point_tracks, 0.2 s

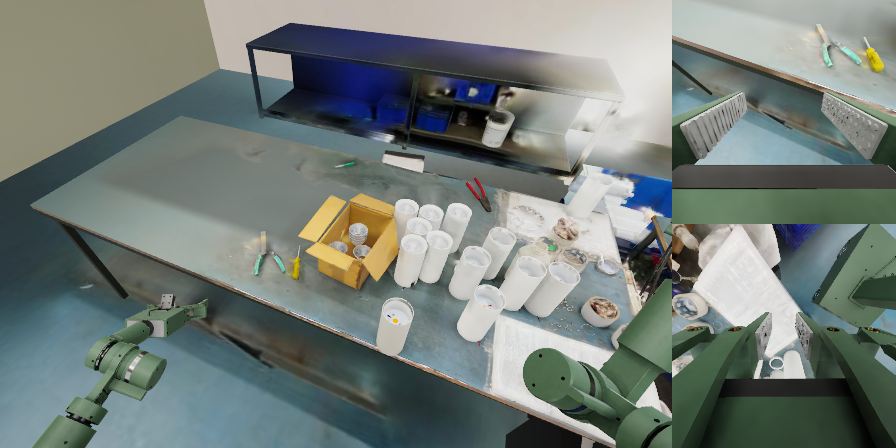R 562 272 634, 0 71 70, -89 32 -32, 30. L -415 226 914, 1 -2 100, 100 -1 -1, 85. Base. Head 0 45. Camera 908, 0 -71 -70
0: (663.1, 332.9, 0.550)
1: (627.4, 355.8, 0.642)
2: (611.9, 367.3, 0.626)
10: (168.4, 315.6, 0.794)
11: (209.2, 302.8, 0.914)
12: (172.5, 303.0, 0.915)
base: (0.000, 0.000, 0.000)
head: (0.000, 0.782)

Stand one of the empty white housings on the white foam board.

0: (663.0, 332.8, 0.550)
1: (627.7, 355.6, 0.642)
2: (611.6, 367.5, 0.626)
base: (0.010, 0.002, 0.017)
